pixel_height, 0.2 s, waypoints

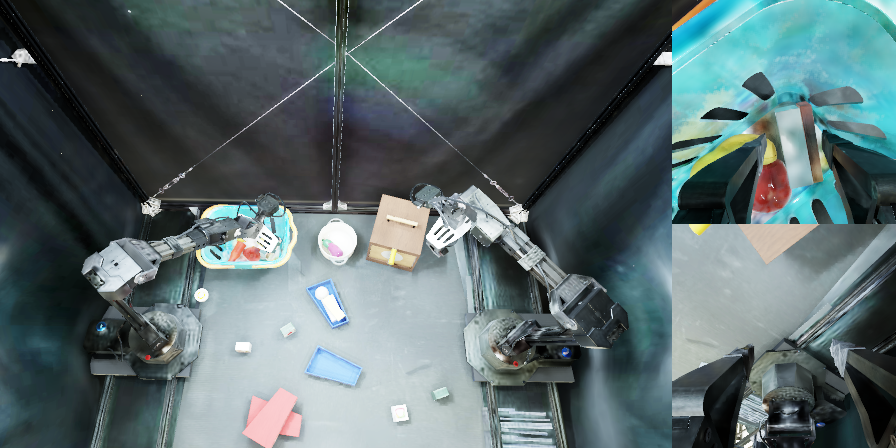R 296 1000 427, 2 100 -3, 75 0 66, 61. L -182 1202 524, 33 90 27, 80 -11 -59, 44. Camera 1252, 1 90 43, 100 -2 0

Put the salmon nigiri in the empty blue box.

R447245251500500500501 L271240042500501500499
